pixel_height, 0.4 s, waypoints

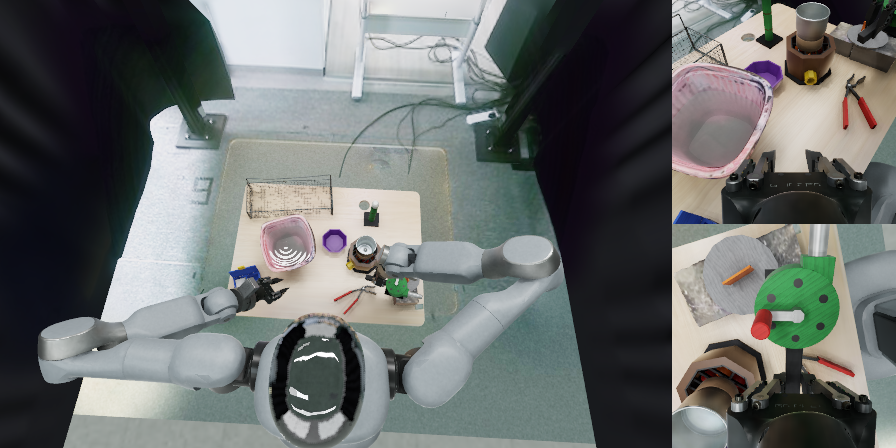R 150 1274 289, -14 99 2, -34 -3 -94, 18. L -177 1256 267, 52 77 38, 60 0 -80, 37. Camera 1427, 1 93 37, 100 -1 0

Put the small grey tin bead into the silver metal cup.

R349289135498458505482 L277289162501501499505
